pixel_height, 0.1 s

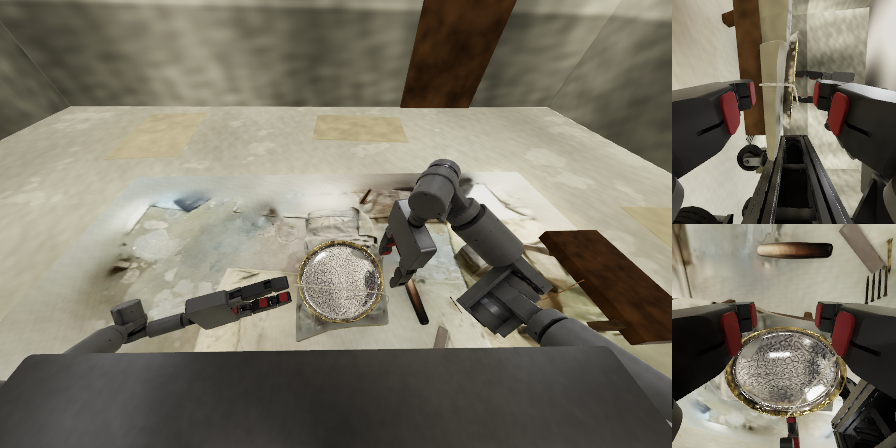R 213 690 413, 0 99 12, 18 12 -98, 106. L -165 732 336, 94 5 34, 8 -99 -9, 106. Base. Camera 1030, 1 74 67, 100 -2 0

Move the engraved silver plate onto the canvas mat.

R388267333500500500500 L286291297 B500500500
